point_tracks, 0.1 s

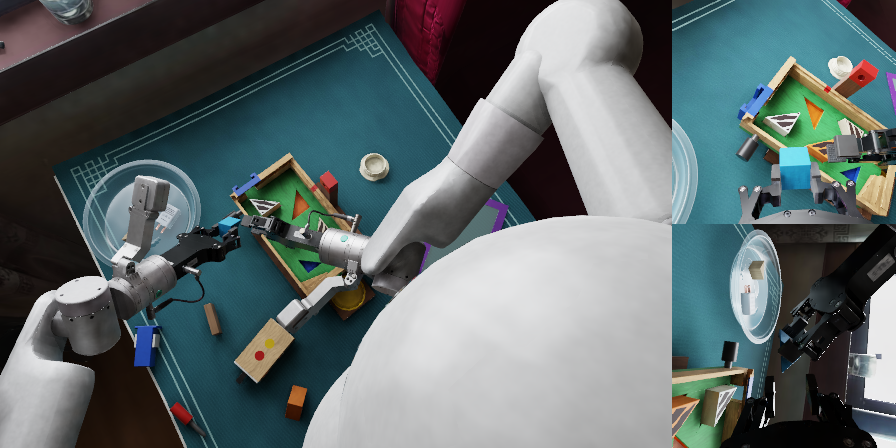R -134 4 776, -89 -21 41, -32 -36 -88, 29. L -191 15 784, 46 -40 80, 89 20 -41, 27. Camera 916, 0 -26 -97
0: (318.3, 242.9, 0.727)
1: (262.6, 231.3, 0.797)
2: (248.8, 221.0, 0.754)
10: (170.5, 266.5, 0.689)
11: (234.0, 235.9, 0.775)
12: (212.2, 230.2, 0.794)

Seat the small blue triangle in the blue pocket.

0: (318.3, 242.8, 0.727)
1: (262.5, 231.1, 0.797)
2: (248.9, 221.0, 0.755)
10: (170.1, 263.6, 0.690)
11: (230.9, 232.6, 0.778)
12: (214.3, 228.3, 0.792)
